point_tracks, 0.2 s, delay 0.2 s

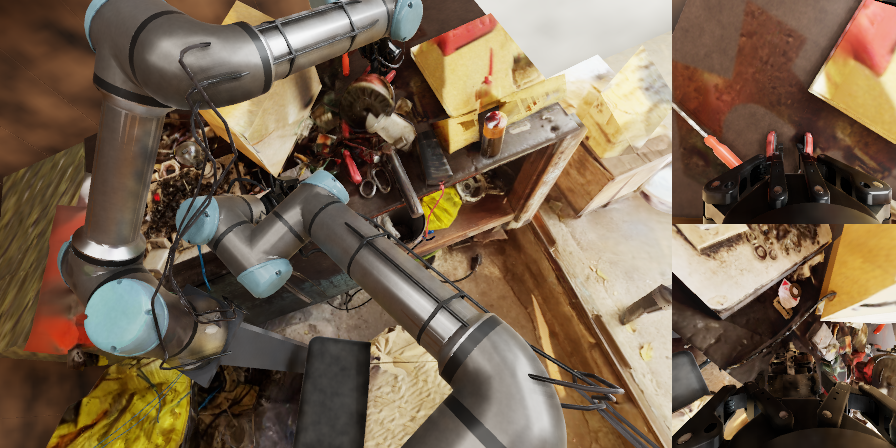R -85 -33 873, 43 -9 90, 22 -95 -21, 88. L 111 -403 1004, 15 46 88, 74 53 -41, 23. Camera 793, -22 -38 -90
0: (267.5, 213.1, 0.766)
1: (294.0, 232.0, 0.884)
2: (303.6, 186.8, 0.862)
10: (375.5, 29.4, 0.899)
11: (384.8, 73.7, 0.996)
12: (372.0, 67.7, 1.013)

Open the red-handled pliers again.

0: (266.1, 213.7, 0.762)
1: (293.2, 233.0, 0.880)
2: (302.8, 187.6, 0.859)
10: (375.4, 30.9, 0.903)
11: (389.2, 77.1, 0.993)
12: (367.4, 66.8, 1.023)
